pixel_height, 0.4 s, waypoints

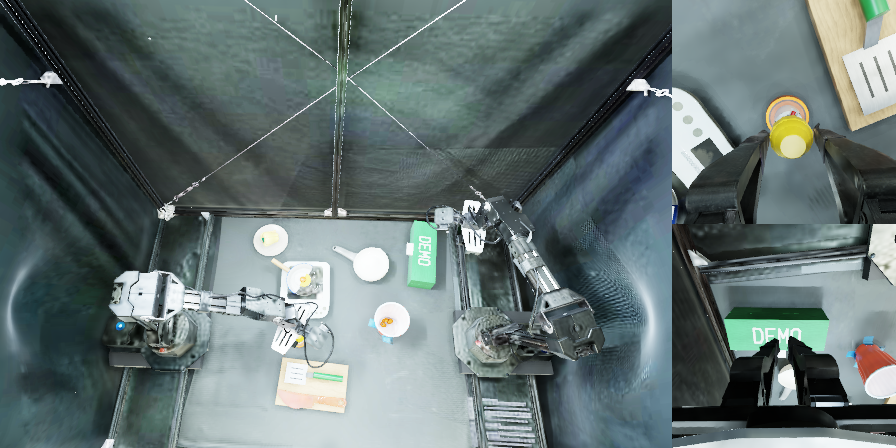R 389 1051 455, -10 99 2, -13 0 -99, 7. L -80 1200 207, 20 97 -12, -45 -2 -89, 32. Camera 1263, 2 90 43, 100 -3 0

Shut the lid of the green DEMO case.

R460241211500500500501 L298337059500500500468
